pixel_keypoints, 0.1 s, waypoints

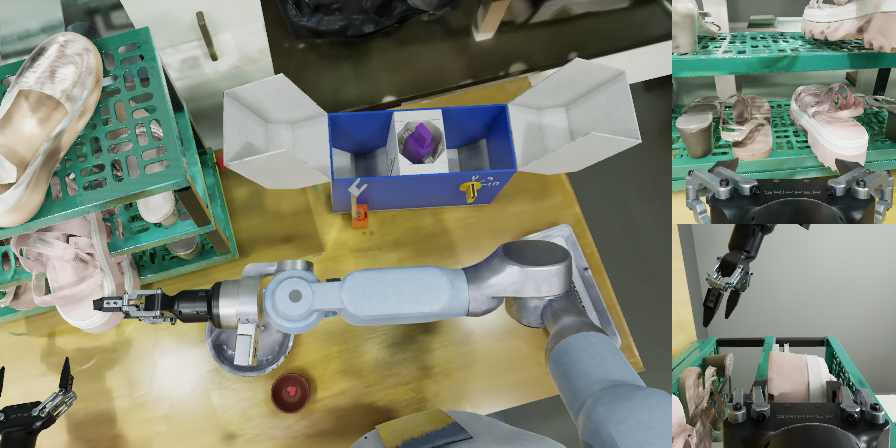R -353 126 866, -100 3 1, -2 -29 -96, 56. L -500 228 977, -14 -75 65, 99 -14 4, 103. Camera 1178, 0 -27 -96

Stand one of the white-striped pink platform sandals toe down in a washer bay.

R361648458283678431273673475 L186809499
